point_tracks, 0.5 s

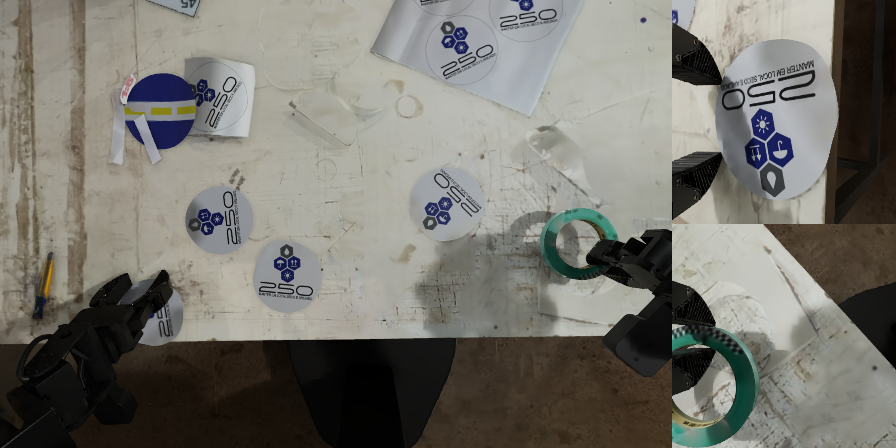R 400 58 611, 7 4 100, -76 -64 8, 19. L -334 98 715, 1 -45 89, -99 10 7, 61. Camera 705, -7 -3 -100
0: (662.0, 268.1, 0.491)
1: (614.9, 271.1, 0.609)
2: (593.5, 254.1, 0.613)
10: (110.2, 326.0, 0.608)
11: (123.0, 282.2, 0.718)
12: (167.5, 277.9, 0.713)

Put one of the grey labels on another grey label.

0: (661.8, 268.0, 0.491)
1: (609.7, 267.0, 0.610)
2: (598.7, 258.3, 0.612)
10: (101.6, 351.9, 0.589)
11: (124.3, 302.9, 0.701)
12: (163.2, 297.4, 0.688)
